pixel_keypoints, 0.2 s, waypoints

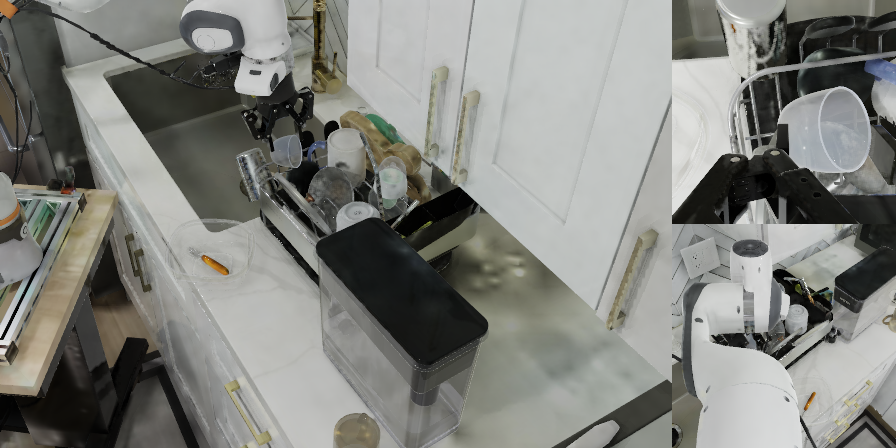R -99 -161 1506, 10 69 72, 89 -39 24, 54. Camera 1106, 1 -73 -68

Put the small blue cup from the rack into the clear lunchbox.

R391312468400390476416379468
